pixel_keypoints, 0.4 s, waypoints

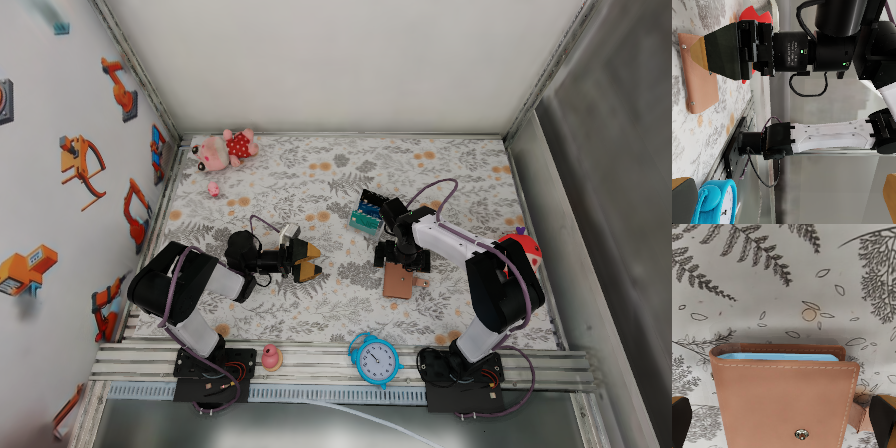R 176 118 974, 1 49 87, 99 11 -7, 92. L -48 95 869, 100 1 -2, -1 -50 -87, 92. Camera 946, -1 -48 -87

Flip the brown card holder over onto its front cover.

R569543526541567524583574523 L433556500480542496482571503
